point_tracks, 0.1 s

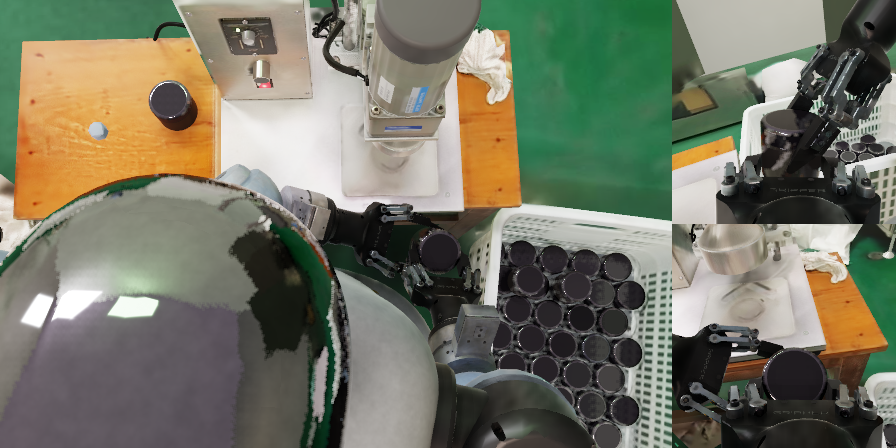R 145 34 947, -3 -60 80, 99 9 10, 62. L 144 37 963, 90 22 38, -26 96 6, 63. Camera 1461, 0 -16 -99
0: (448.1, 304.4, 0.851)
1: (407.2, 244.8, 0.943)
2: (461.9, 249.5, 0.951)
10: (361.5, 231.4, 0.917)
11: (425.0, 275.3, 0.965)
12: (439.9, 222.0, 0.961)

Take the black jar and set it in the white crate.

0: (448.2, 304.0, 0.851)
1: (413.0, 245.1, 0.944)
2: (456.2, 248.8, 0.950)
10: (361.5, 231.3, 0.917)
11: (426.3, 270.7, 0.965)
12: (438.6, 226.4, 0.961)
